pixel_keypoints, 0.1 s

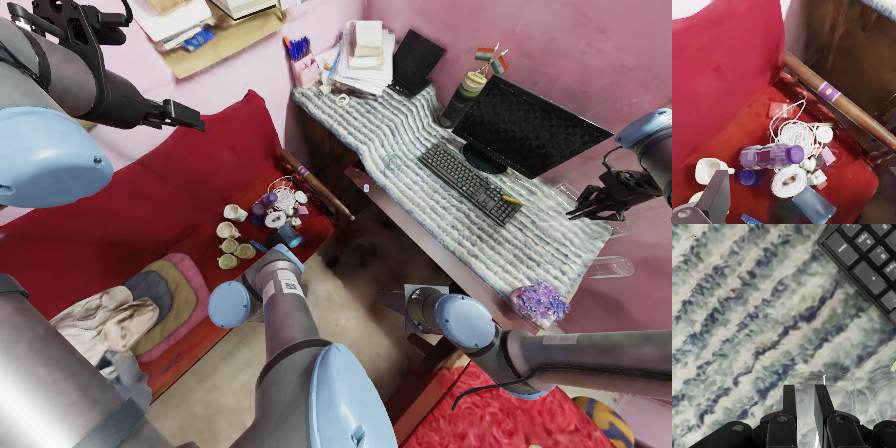R 802 -30 634, -13 47 87, 2 -88 48, 13. L -328 -210 402, 2 -22 98, 100 5 -1, 88. Camera 754, -2 -30 -95

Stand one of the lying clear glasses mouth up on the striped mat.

R791460512743503500731474526
